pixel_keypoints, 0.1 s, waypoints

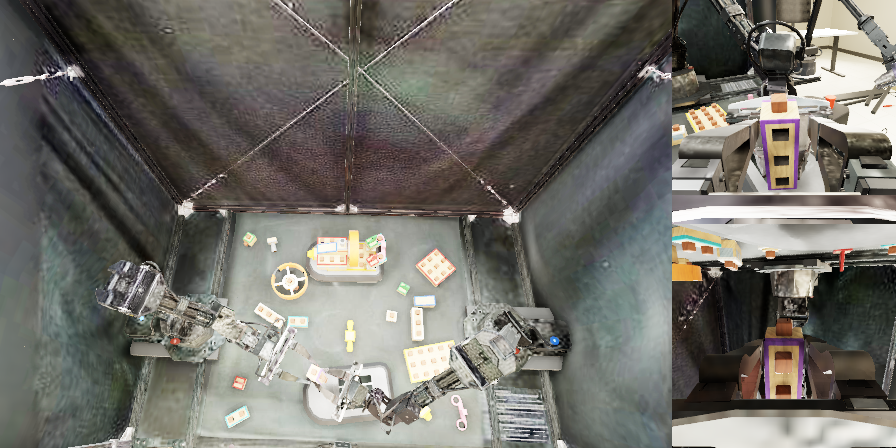R -45 416 1027, -90 -34 27, -42 81 -40, 31. L -65 380 969, 89 44 -13, -46 80 -38, 41. Camera 1228, 0 -44 -90

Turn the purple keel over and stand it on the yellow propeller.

R524758500486723495482734507 L436686501469739500481700503
